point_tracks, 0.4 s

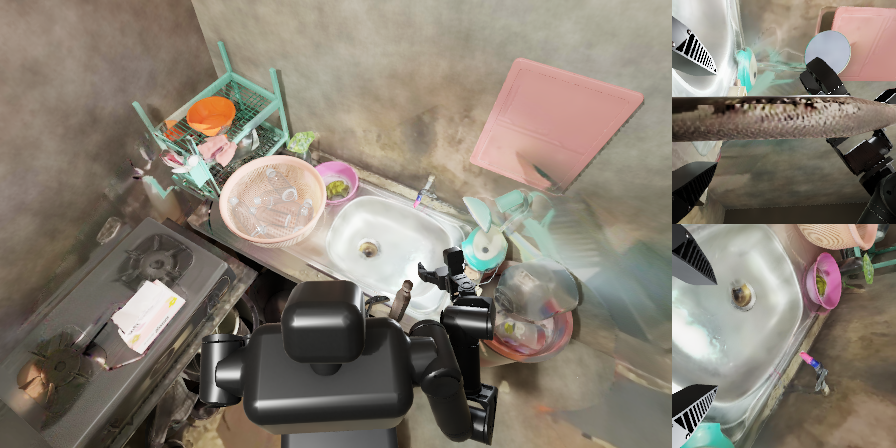R 320 115 1240, -20 -38 90, 95 -28 9, 94. L 206 299 1281, 95 -31 -7, 24 84 -49, 85. Camera 1320, -2 -50 -86
0: (449.5, 276.9, 1.131)
1: (416.2, 263.5, 1.234)
2: (448.2, 253.5, 1.245)
10: (362.8, 321.2, 1.289)
11: (401.0, 326.0, 1.255)
12: (391.3, 296.8, 1.306)

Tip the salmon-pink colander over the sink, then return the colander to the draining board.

10: (339.0, 322.9, 1.271)
11: (377.4, 324.3, 1.242)
12: (366.3, 296.2, 1.297)
